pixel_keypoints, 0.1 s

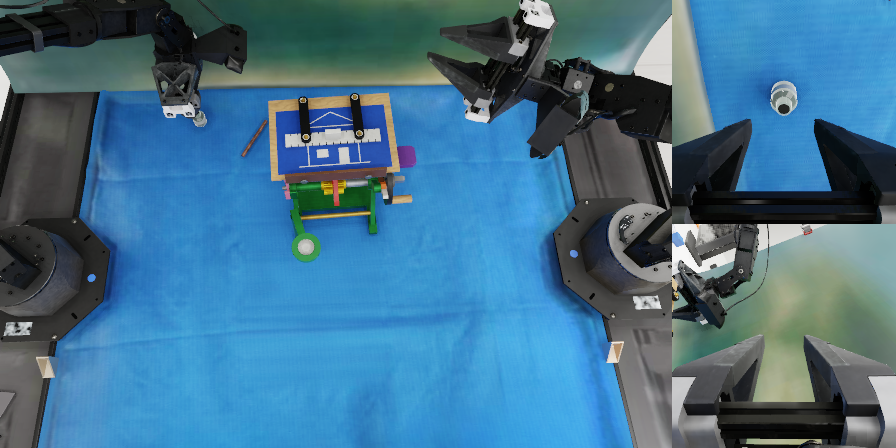R 135 -215 576, -96 -23 -14, 25 -58 -77, 29. L -257 -221 837, -1 36 93, 6 93 -36, 47. Camera 771, 0 -36 -93

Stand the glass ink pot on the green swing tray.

R697309545604310568616259566 L337246500357338501358295499
